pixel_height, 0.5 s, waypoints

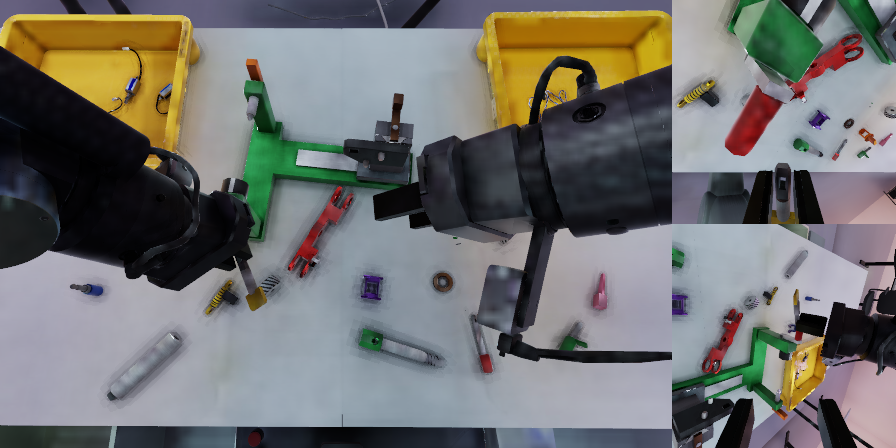R 57 311 105, -74 67 1, -67 -74 -9, 44. L -120 429 90, 39 92 -5, 83 -33 45, 12. Camera 602, 0 96 29, 100 0 0

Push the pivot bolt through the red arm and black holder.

R401213291500500500501 L316191239486467457488
